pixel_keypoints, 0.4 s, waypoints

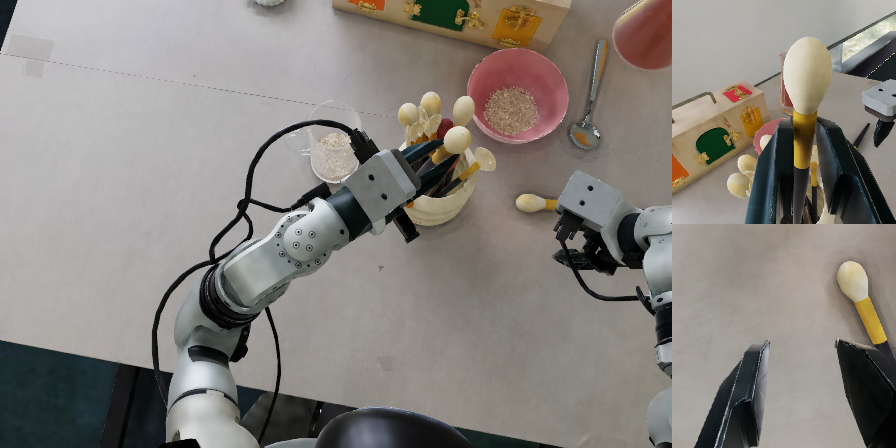R 281 21 847, -39 8 92, 54 -79 29, 39. L 107 -71 692, 82 -53 21, 55 83 -7, 13. Camera 908, 0 -25 -97

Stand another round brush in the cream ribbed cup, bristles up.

R807514505745543525762471504 L520452525612356529598338534
